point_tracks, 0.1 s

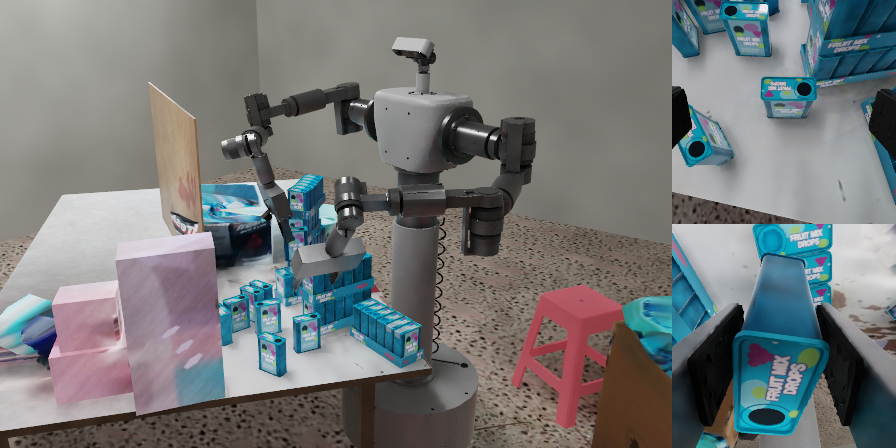R -152 36 1908, 27 86 44, -37 -33 87, 35. L -56 150 1574, -28 52 81, 91 -14 40, 94. Camera 922, 0 -94 -34
0: (275.4, 201.9, 1.855)
1: (290.1, 238.5, 1.884)
2: (284.8, 232.5, 1.932)
10: (326.7, 260.3, 1.477)
11: (334.4, 278.3, 1.596)
12: (293.8, 286.1, 1.551)

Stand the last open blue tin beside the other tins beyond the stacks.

0: (269.2, 221.3, 1.823)
1: (281.2, 259.8, 1.839)
2: (281.7, 254.8, 1.880)
10: (326.8, 260.3, 1.477)
11: (334.5, 278.3, 1.596)
12: (293.7, 286.1, 1.551)
